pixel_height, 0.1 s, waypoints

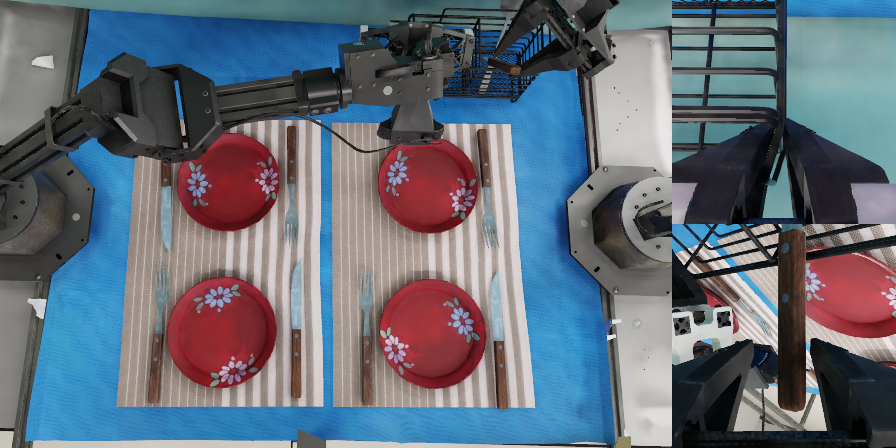R 256 616 362, -58 79 -19, 73 41 -54, 32. L 129 674 433, 5 70 71, -100 3 4, 2. Camera 799, 3 98 21, 100 -3 0

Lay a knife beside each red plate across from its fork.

R507066173499498500501 L409033125500500500498
